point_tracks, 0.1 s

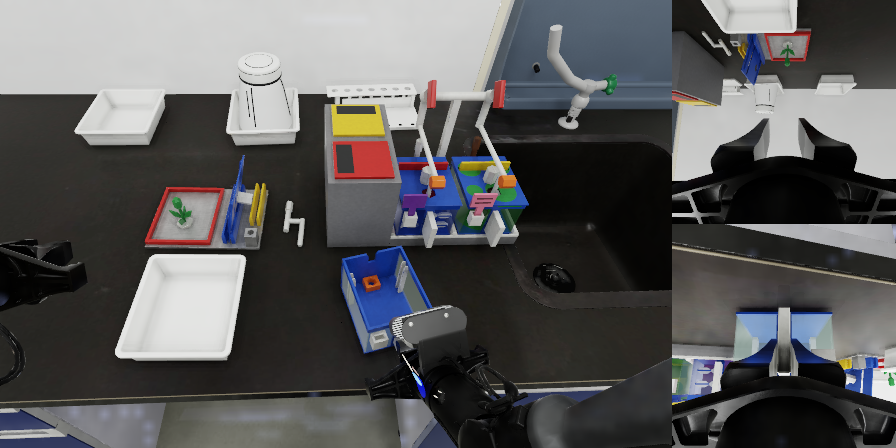R 103 181 569, -22 -12 97, -96 20 -20, 10. L -303 30 407, 4 -28 96, -100 -3 3, 29. Camera 604, 3 -66 -75
0: (448.8, 392.6, 0.453)
1: (416.7, 345.9, 0.572)
2: (397.6, 351.3, 0.566)
10: (-78.6, 309.1, 0.291)
11: (20.5, 251.8, 0.407)
12: (66.7, 253.4, 0.406)

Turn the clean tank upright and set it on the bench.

0: (448.9, 392.6, 0.453)
1: (413.7, 346.9, 0.571)
2: (400.9, 350.5, 0.567)
10: (-78.5, 309.0, 0.291)
11: (20.8, 251.7, 0.407)
12: (66.8, 253.3, 0.406)
